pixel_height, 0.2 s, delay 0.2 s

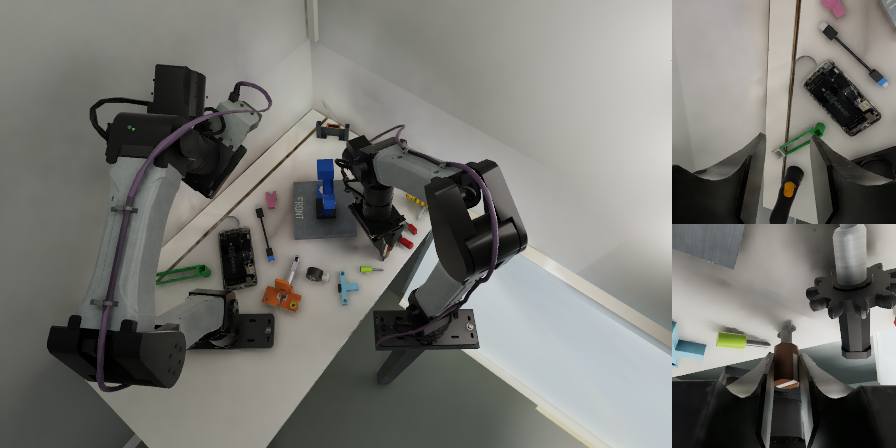R 110 795 365, 5 99 -9, 89 0 46, 19. L -221 593 404, 4 86 50, 79 28 -55, 36. Camera 837, 1 88 47, 100 -1 0

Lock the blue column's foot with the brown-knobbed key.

R385239080501500500486 L208178244500500500499
